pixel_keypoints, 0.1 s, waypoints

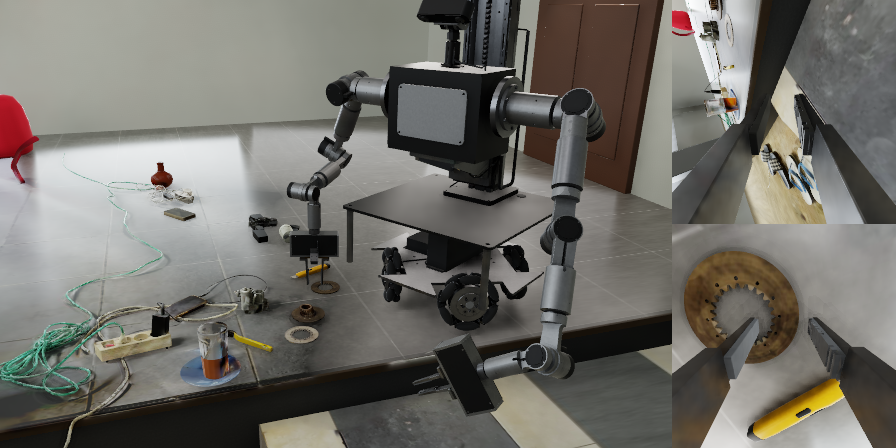R -71 192 2064, 0 94 34, -100 0 0, 41. L 194 373 1395, -65 37 66, 45 89 -5, 19. Base. Camera 914, 0 -94 -34

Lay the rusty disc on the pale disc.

R479539502490588501469588501 L625727500587753500580733500 B500500500
